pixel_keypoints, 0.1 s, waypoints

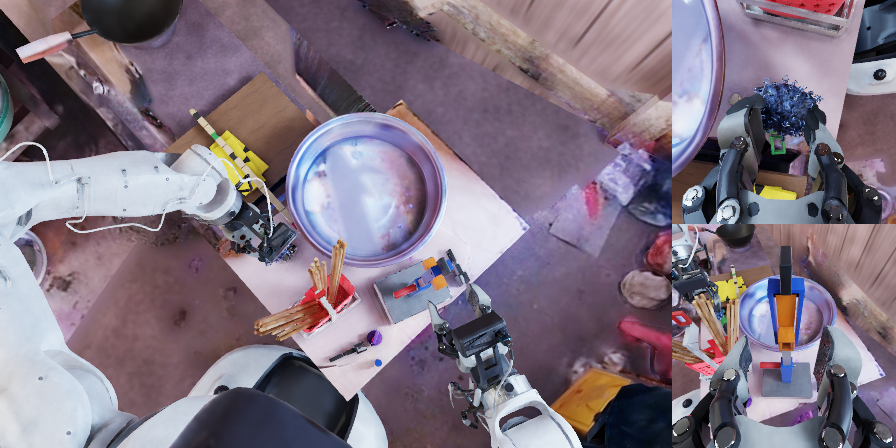R 179 114 848, -39 -80 46, 91 -39 9, 62. L -135 47 1089, 44 51 74, -64 75 -13, 34. Camera 1176, 0 -23 -97

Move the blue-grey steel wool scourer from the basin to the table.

R652713500591623500635594500 L400502509429553510435543506
